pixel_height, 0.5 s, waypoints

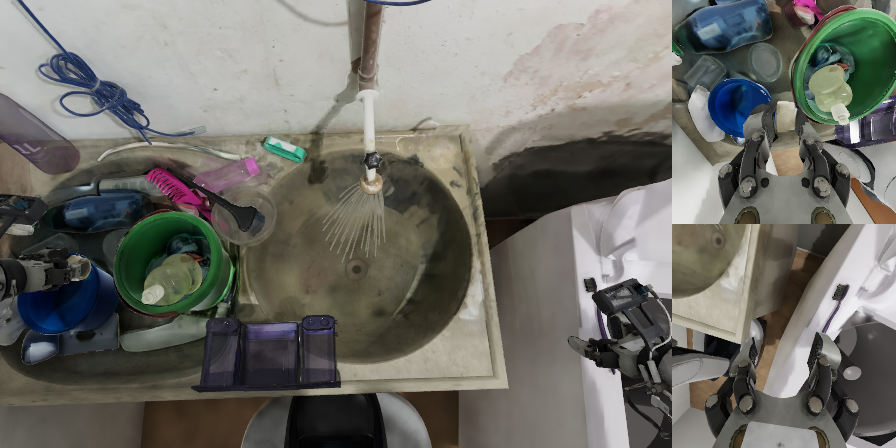R 450 724 21, -19 91 37, 94 7 32, 75. L -452 674 131, 14 94 32, 99 -11 -12, 23. Camera 854, 0 96 30, 100 0 0

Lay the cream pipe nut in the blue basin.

R627350117484525491501 L041274149499494510477
